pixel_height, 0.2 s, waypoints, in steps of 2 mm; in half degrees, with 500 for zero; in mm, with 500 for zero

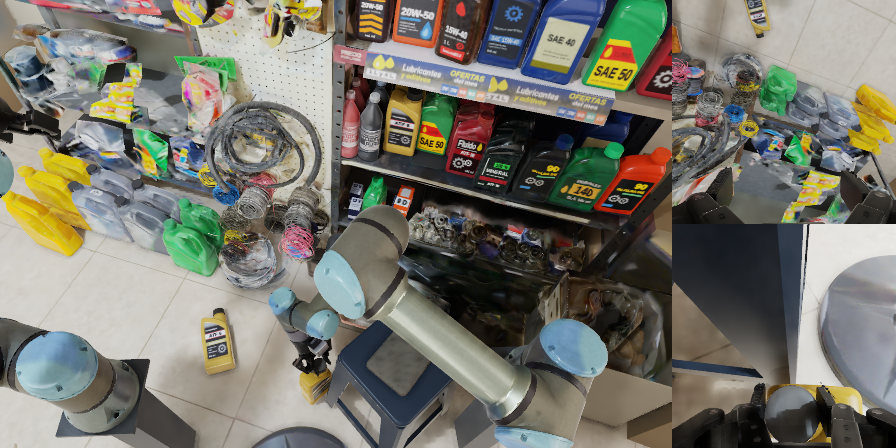R -45 1378 459, 32 90 -28, -68 0 -74, 44. L -578 610 646, 0 87 49, -100 3 -4, 87. Camera 1635, 0 81 59, 100 0 0

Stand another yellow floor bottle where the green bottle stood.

R322357139505505504460 L035137513500500500501
